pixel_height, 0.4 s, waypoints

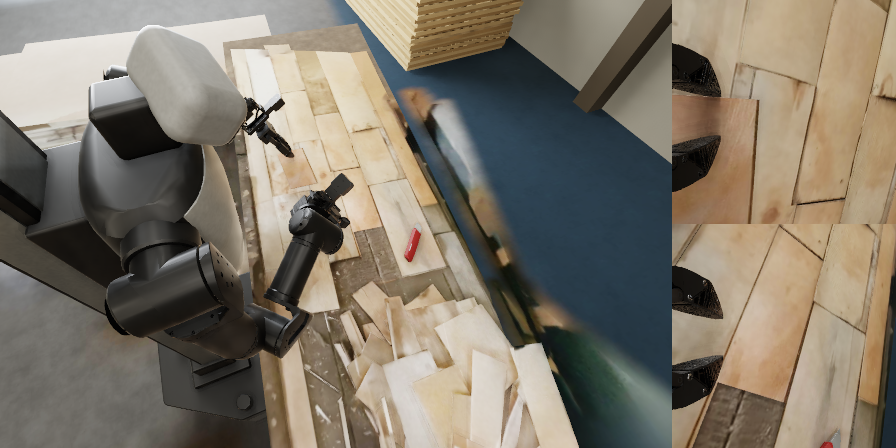R 23 921 623, 40 80 45, 60 14 -79, 39. L -178 956 950, 57 82 6, 35 -17 -92, 40. Camera 970, 0 84 54, 100 0 0

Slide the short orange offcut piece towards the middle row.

R316208046506519504501 L291152015500500500499
